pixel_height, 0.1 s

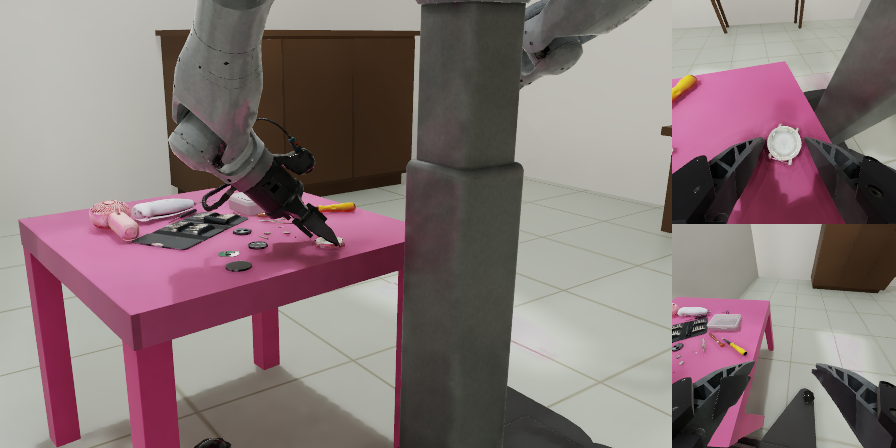R 201 158 1205, -53 61 60, 75 0 66, 79. L -16 310 998, 65 71 27, 38 0 -93, 51. Camera 323, 0 28 96, 100 0 0

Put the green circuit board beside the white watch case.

L326237015500500500501
